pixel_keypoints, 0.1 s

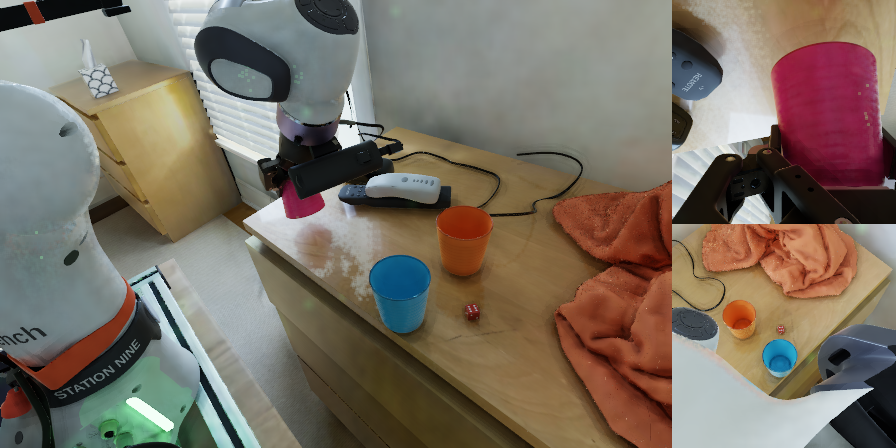R -73 -71 683, -19 43 88, -86 36 -36, 66. Camera 438, -16 -77 -62

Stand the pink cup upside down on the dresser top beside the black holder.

R475392520474428515452442537
